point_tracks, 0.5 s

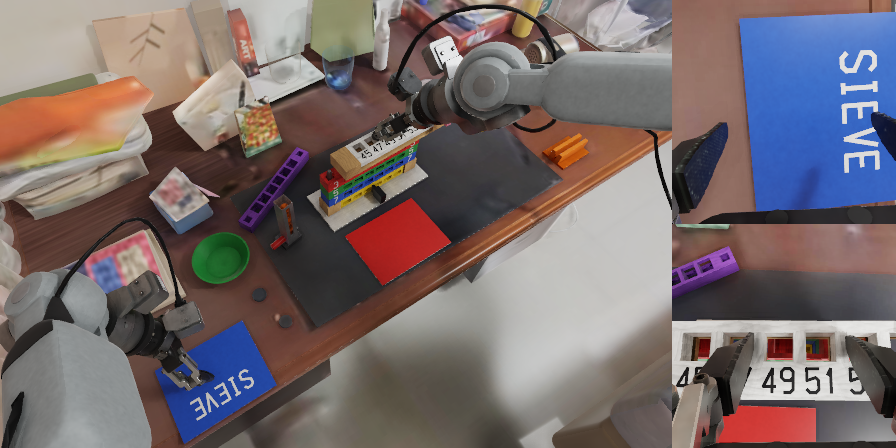R 101 -183 842, -31 3 95, 82 -50 28, 64. L -235 230 758, 27 45 85, 53 67 -52, 92. Camera 814, -1 -52 -86
0: (418.4, 113.1, 0.728)
1: (370.7, 139.3, 0.830)
2: (405.0, 120.4, 0.854)
10: (158.8, 340.6, 0.656)
11: (214.0, 383.4, 0.729)
12: (190.1, 330.2, 0.787)

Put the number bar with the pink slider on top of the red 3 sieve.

0: (406.3, 116.2, 0.730)
1: (368.4, 137.1, 0.838)
2: (386.0, 127.5, 0.850)
10: (159.6, 340.6, 0.657)
11: (214.8, 383.1, 0.730)
12: (190.9, 330.0, 0.788)
